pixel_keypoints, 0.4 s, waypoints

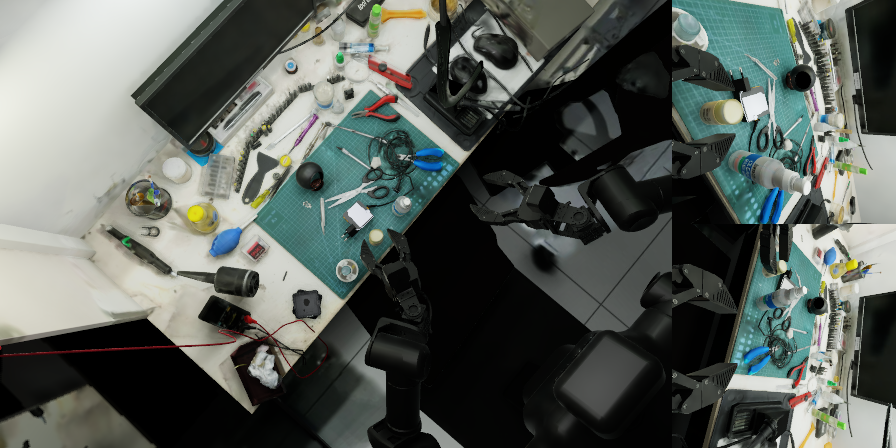R 340 -72 1315, -67 -26 69, 44 -89 9, 69. L 104 38 1382, -33 -64 69, 91 -42 4, 59. Camera 1434, 0 -10 -99

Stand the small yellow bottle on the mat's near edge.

R689472500634482499652428500 L575601469570535471538558470
